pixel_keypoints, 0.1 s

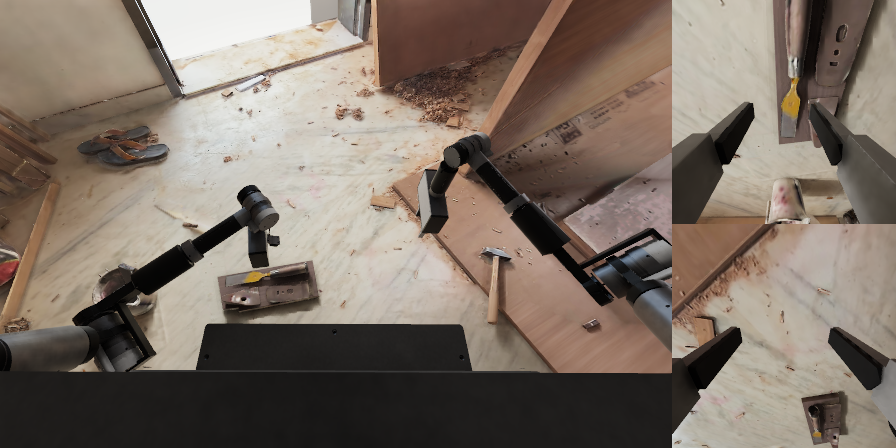R 256 -1 886, -1 50 86, -5 86 -50, 69. L -222 92 876, -12 52 84, 18 85 -50, 44. Base. Camera 954, 1 -51 -86

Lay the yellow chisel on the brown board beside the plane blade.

done
